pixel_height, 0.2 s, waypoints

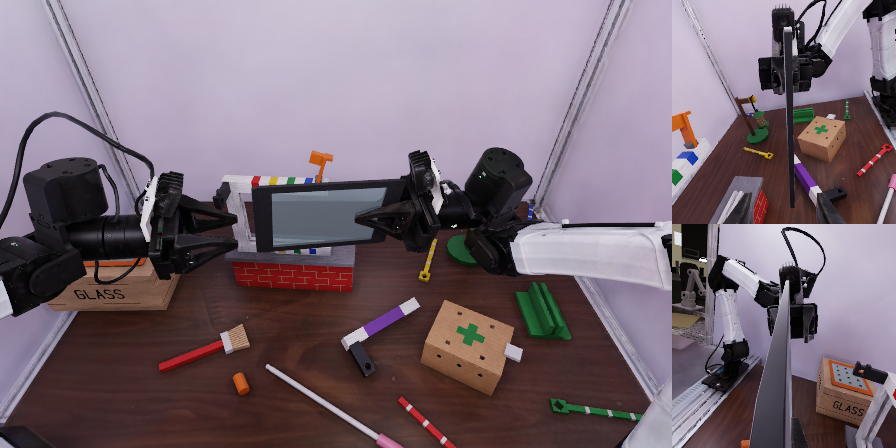R 35 336 423, -98 -9 -20, -17 -23 96, 4. L -152 340 396, 98 11 19, 15 27 -95, 38. Camera 663, -1 64 77, 100 1 0

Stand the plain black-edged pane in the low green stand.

R364208344504501503496 L228232323500500500501
